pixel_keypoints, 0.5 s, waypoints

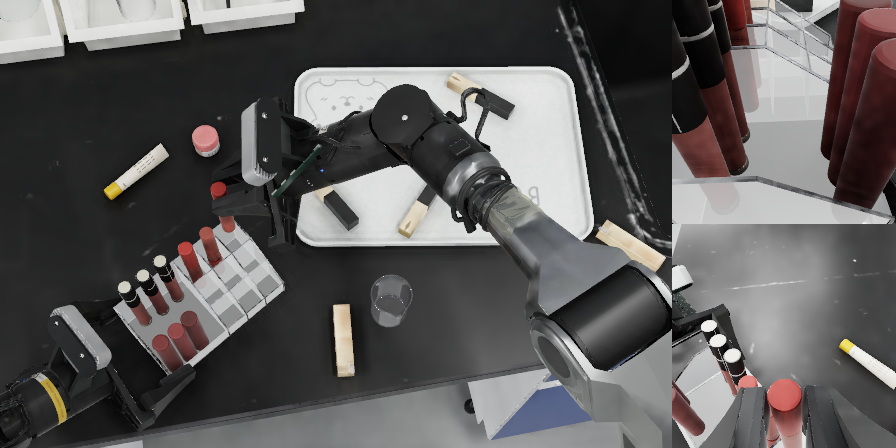R -114 -34 877, -85 26 46, -7 -92 38, 15. L -210 133 973, 68 -38 62, 66 68 -32, 93. Camera 968, 0 -41 -91

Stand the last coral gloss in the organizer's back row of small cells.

R485425557395491555395467550 L227751500345722502293625498
